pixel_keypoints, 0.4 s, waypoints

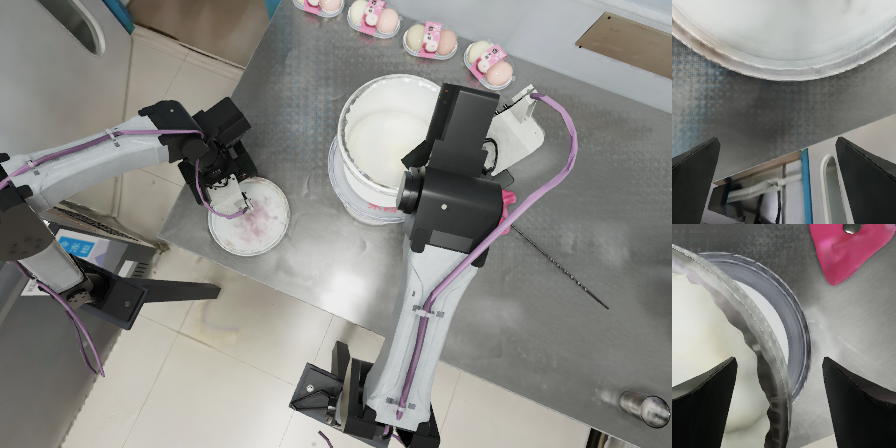R 164 -73 551, 44 -28 86, 59 80 -5, 64. L -257 -130 799, 4 21 98, -87 50 -7, 87. Camera 824, 0 -19 -98

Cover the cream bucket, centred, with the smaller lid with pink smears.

R571477396578389396624479398 L377402563373448552415414556
